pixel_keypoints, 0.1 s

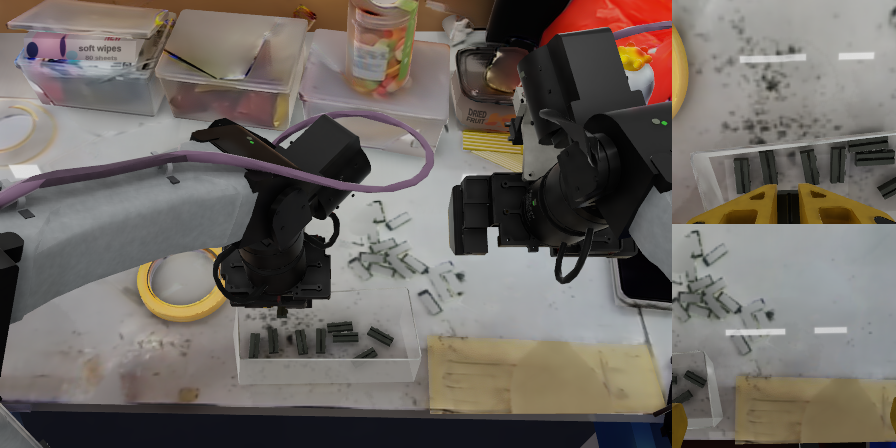R 174 6 635, -2 19 98, 100 0 2, 94. L -56 73 718, 0 41 91, 100 -1 0, 9. Camera 707, 2 -58 -82

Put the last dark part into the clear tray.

R734467500625510500750510500 L443579491458638492439639491
